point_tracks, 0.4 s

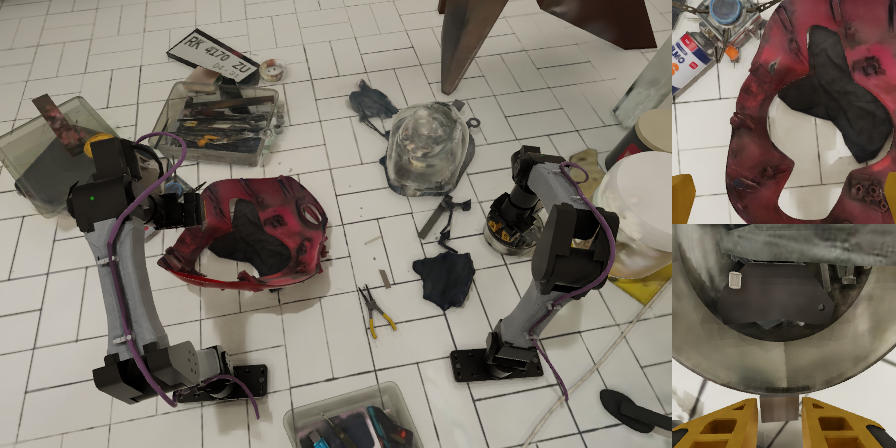R 417 19 1020, 1 55 84, 60 67 -44, 18. L -327 -20 797, -3 4 100, 100 -9 3, 93. Camera 984, -2 -50 -87
0: (519.4, 203.3, 0.919)
1: (495.7, 226.3, 1.028)
2: (507.5, 236.5, 1.012)
10: (142.5, 208.7, 0.677)
11: (198.7, 211.1, 0.798)
12: (140.7, 216.4, 0.795)

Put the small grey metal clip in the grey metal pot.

0: (525.2, 201.4, 0.938)
1: (502.5, 223.0, 1.048)
2: (511.9, 232.3, 1.034)
10: (142.4, 208.8, 0.677)
11: (198.7, 211.1, 0.798)
12: (140.7, 216.4, 0.795)
